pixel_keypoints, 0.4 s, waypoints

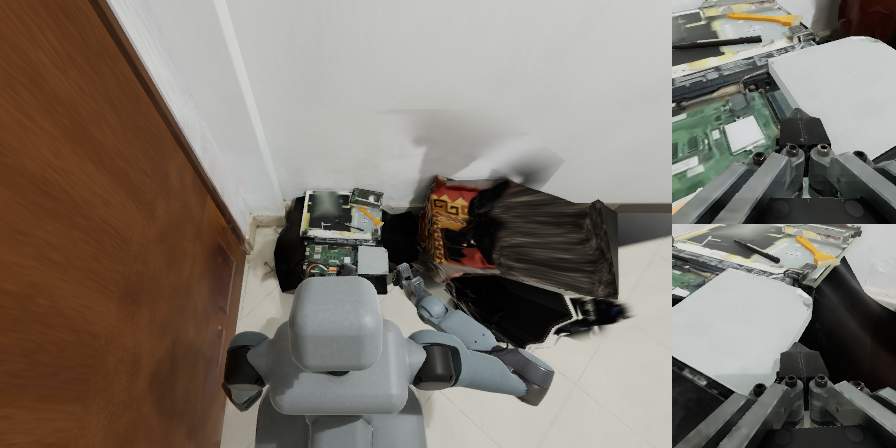R 221 161 1484, -38 -47 80, 88 -44 17, 0. L 88 157 1489, 42 -50 75, 88 42 -22, 0. Camera 1631, -2 -47 -88

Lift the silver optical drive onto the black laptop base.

R569586504551562503555559503 L508586505522560505518557505
